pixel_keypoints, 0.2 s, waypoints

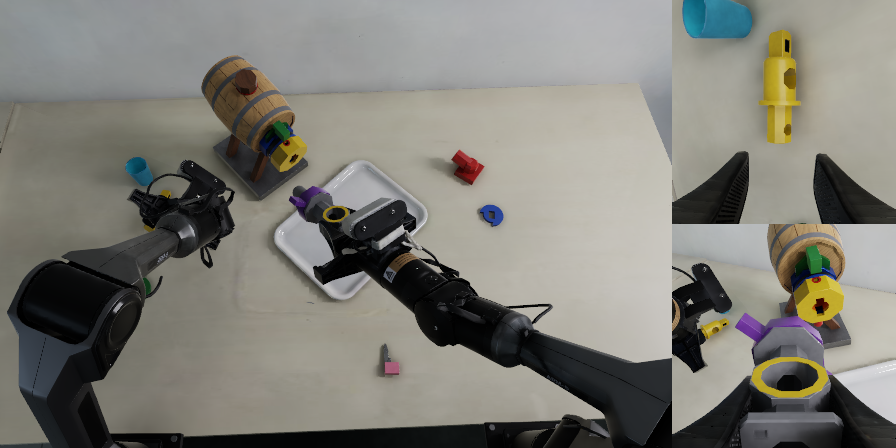R 2 -2 717, -59 -47 66, 80 -45 39, 38. L -307 -4 873, -57 2 82, 71 52 48, 40. Camera 857, 0 -44 -90

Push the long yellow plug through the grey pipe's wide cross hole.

R555562500490508503514488496 L352492511340509505314486506
